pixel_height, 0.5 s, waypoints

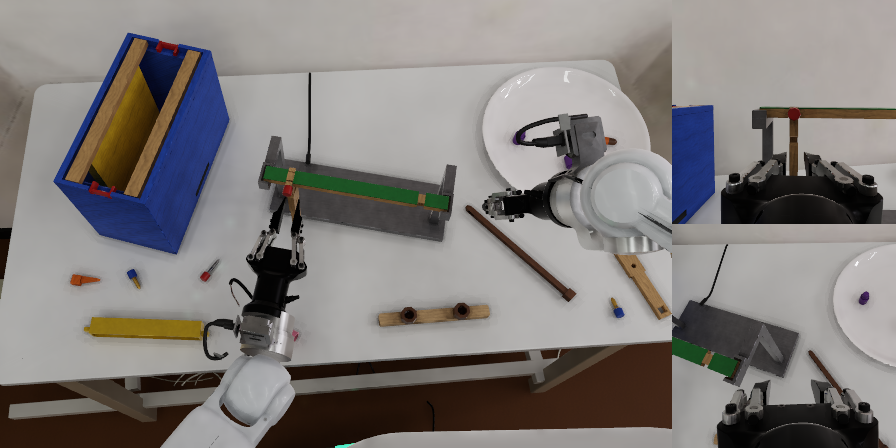R 242 852 407, -20 90 39, 97 14 19, 48. L -71 918 439, 18 0 98, 98 -1 -18, 22. Camera 1081, 0 91 40, 100 0 0

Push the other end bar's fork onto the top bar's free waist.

R597230137475481480499 L289211163500500500499
